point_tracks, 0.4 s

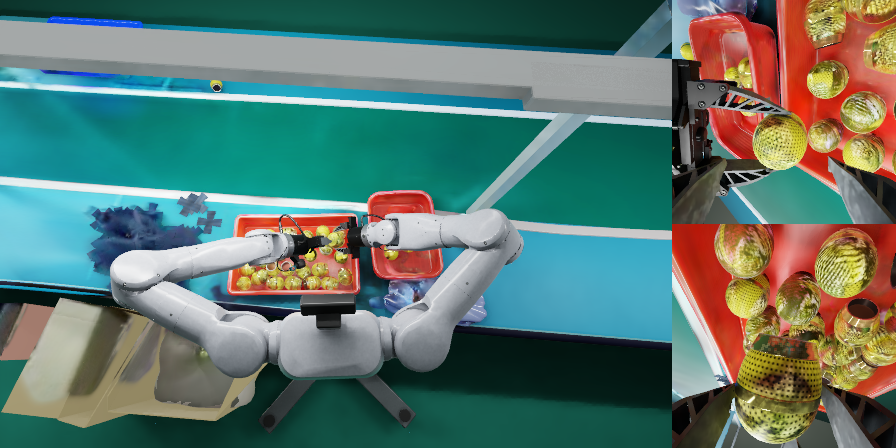R -1 57 1201, -70 15 70, 11 99 -10, 54. L -47 59 1155, 69 -3 72, -70 21 68, 69. Camera 1310, -1 -34 -94
0: (361.4, 236.0, 1.118)
1: (334.6, 229.8, 1.205)
2: (336.8, 250.7, 1.197)
10: (294.5, 243.9, 1.068)
11: (313.4, 243.6, 1.185)
12: (331.2, 239.1, 1.124)

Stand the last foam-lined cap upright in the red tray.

0: (361.1, 235.9, 1.117)
1: (334.7, 233.8, 1.203)
2: (336.1, 246.4, 1.198)
10: (296.3, 243.8, 1.074)
11: (314.9, 243.5, 1.192)
12: (332.7, 239.0, 1.130)
